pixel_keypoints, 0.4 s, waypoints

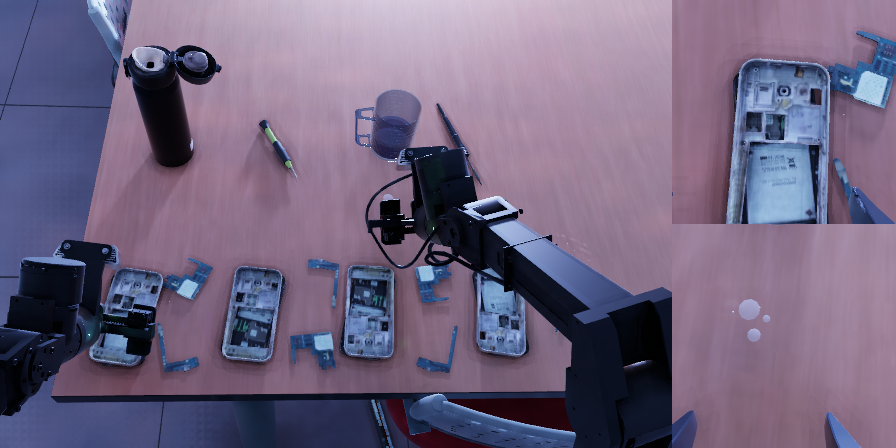R 117 -7 956, -15 -6 99, 99 -5 15, 60. L -300 117 841, 1 -5 100, 99 13 0, 88. Camera 868, 6 -51 -86

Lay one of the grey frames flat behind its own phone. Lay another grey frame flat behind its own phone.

R590542467538532472597528472 L241645514319639511239620513
